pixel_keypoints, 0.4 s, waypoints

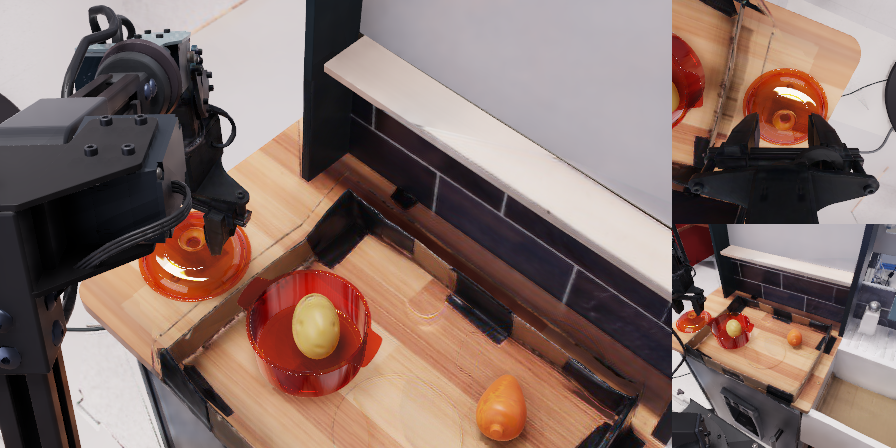R -106 -1 704, 0 61 79, -91 -32 25, 40. Camera 597, 0 -62 -79

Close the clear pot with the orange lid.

R336348518391535516325499514
